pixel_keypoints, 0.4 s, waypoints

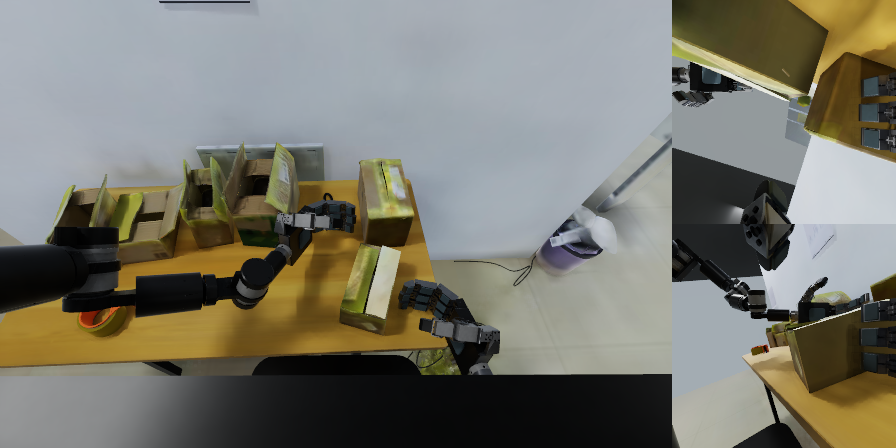R 186 213 734, -98 -8 -20, 20 0 -98, 114, tips -109 -42 144, -161 -172 126, -135 -193 126, -108 -212 118. L 18 1 837, 93 13 -35, 34 9 93, 114, tips -110 43 144, -159 171 125, -134 193 125, -107 212 117. Base. Head 0 54. Camera 855, 0 -58 -81

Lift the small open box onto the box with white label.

R627640500569628496594650505t499500500i500500499m500500499r500500500 L453559451502586431478582430t501501500i500500499m500500499r500500500 E500499
